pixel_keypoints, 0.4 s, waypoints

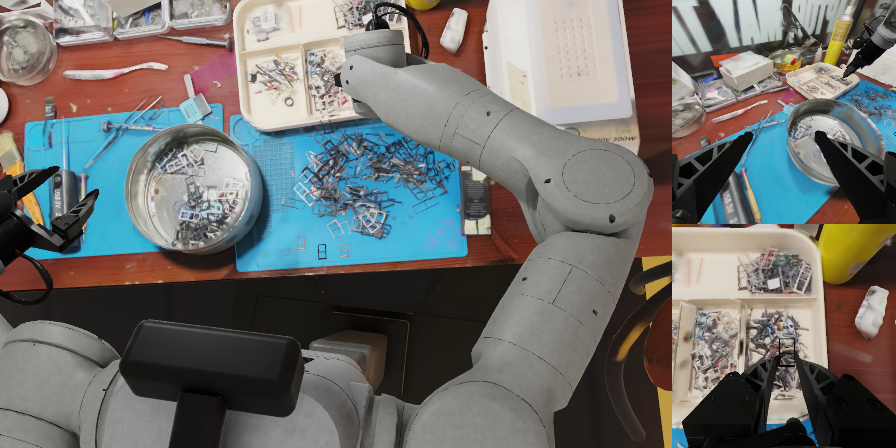R 82 -254 1026, 11 -22 97, 99 -9 -13, 24. L -404 -65 924, 48 -63 62, 86 46 -19, 82. Camera 1019, -14 -12 -98

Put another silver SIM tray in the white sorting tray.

R546274499532280500564274498
